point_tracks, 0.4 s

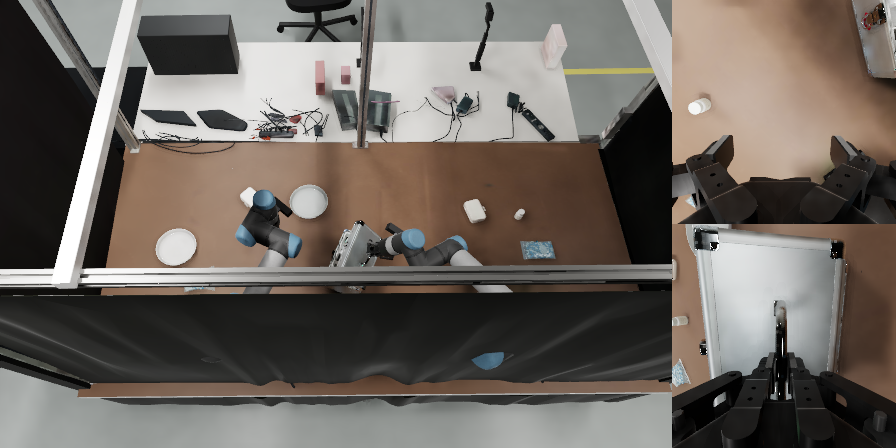R 143 117 1956, -47 23 85, 80 51 31, 10. L -247 43 1925, 0 45 90, 75 59 -30, 85. Camera 2055, 0 -45 -89
0: (388.3, 247.5, 1.854)
1: (368.5, 251.2, 1.952)
2: (374.4, 254.8, 1.961)
10: (269.9, 221.3, 1.818)
11: (283.1, 242.9, 1.910)
12: (264.4, 227.0, 1.941)

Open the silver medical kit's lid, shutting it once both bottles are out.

0: (397.7, 250.8, 1.849)
1: (376.9, 253.8, 1.945)
2: (380.5, 256.3, 1.952)
